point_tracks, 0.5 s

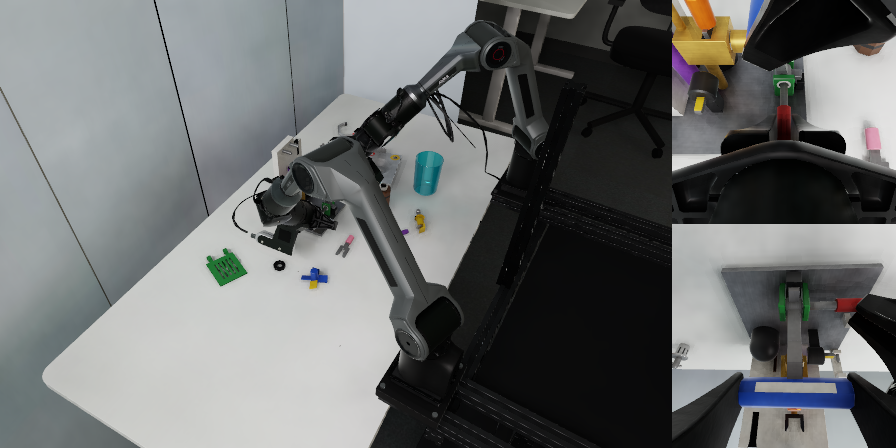R -25 -109 1194, -53 39 75, -47 61 -64, 80. L -51 -15 1192, 33 7 94, 89 32 -33, 12. Camera 851, 0 -73 -69
0: (353.7, 153.0, 1.104)
1: (335.3, 166.7, 1.226)
2: (315.0, 189.8, 1.162)
10: (293.8, 213.0, 1.079)
11: (320.4, 219.6, 1.187)
12: (308.5, 215.4, 1.197)

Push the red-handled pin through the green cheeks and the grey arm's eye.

0: (353.8, 153.1, 1.104)
1: (331.3, 171.4, 1.214)
2: (319.5, 184.9, 1.176)
10: (296.8, 209.2, 1.088)
11: (320.7, 215.3, 1.198)
12: (313.3, 212.7, 1.205)
